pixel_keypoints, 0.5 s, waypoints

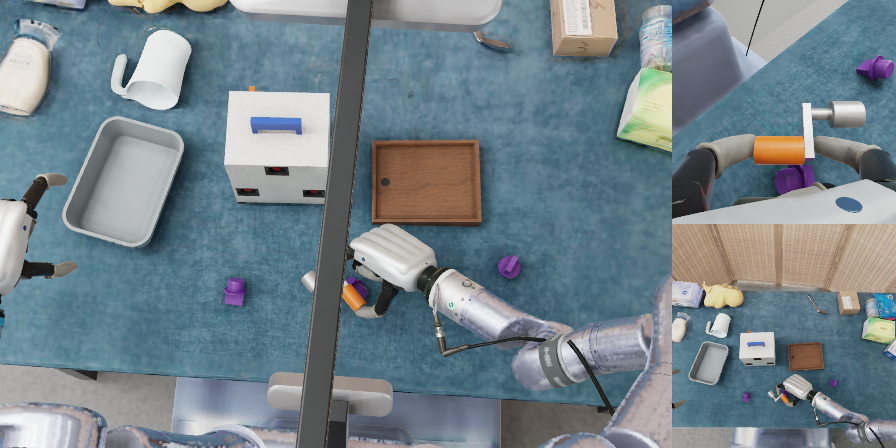R 20 103 1181, -54 64 55, -64 -74 23, 42, tips 2 97 118, -10 133 140, -17 88 82, -34 80 76, -54 84 76. L -340 3 1040, 52 -16 84, -7 -99 -14, 94, tips -7 75 142, 4 159 146, 12 80 78, 30 77 73, 48 81 67. Camera 1221, 0 -30 -95

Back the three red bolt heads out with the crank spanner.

R537518519484586525478567518t500500500i500500500
